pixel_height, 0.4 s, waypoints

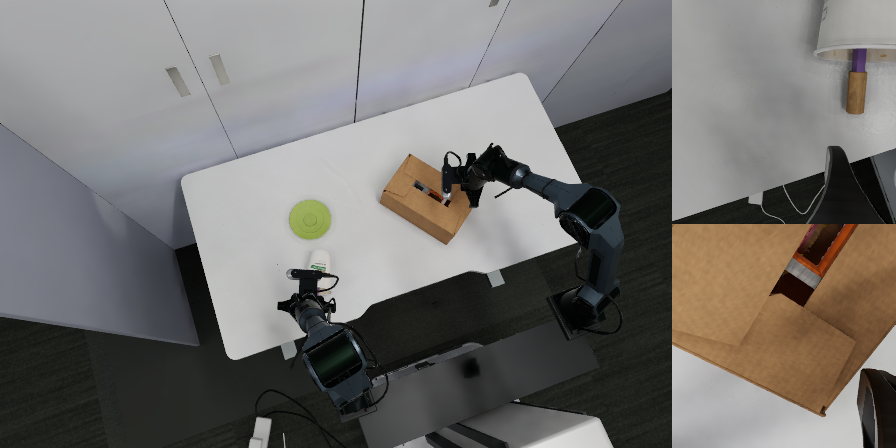R 359 1283 480, 1 99 11, -1 -11 99, 0. L -77 1314 158, -5 99 16, 100 6 -3, 33. Camera 1455, 0 96 28, 100 0 0

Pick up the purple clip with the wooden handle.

R465187172 L306303095508501503501
